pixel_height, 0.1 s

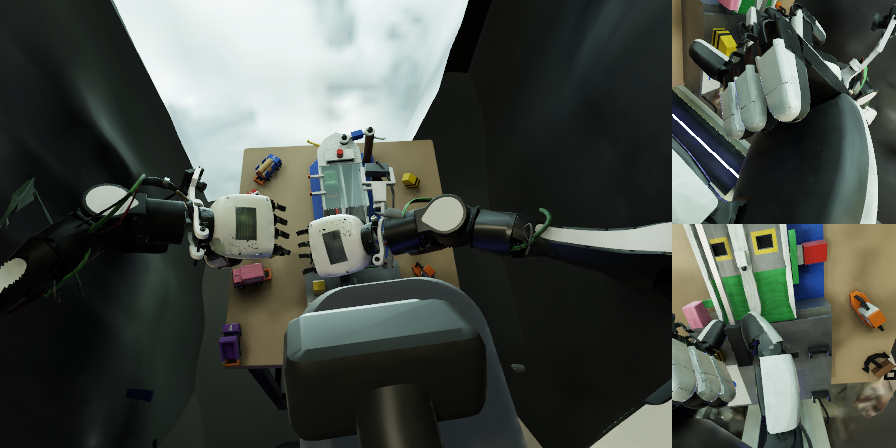R 18 691 337, 1 98 -18, 100 0 8, 14, tips 44 93 64, 45 53 70, 22 75 5, 35 74 -9, 46 75 -28. L -135 641 315, 7 93 -35, 99 -2 15, 22, tips 39 -98 71, 39 -49 73, 22 -73 14, 35 -74 -2, 50 -73 -16. Camera 765, 1 86 51, 100 -1 0

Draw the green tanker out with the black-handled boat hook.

R339241073500500500486 L251256123500500500506t500501500i500500500
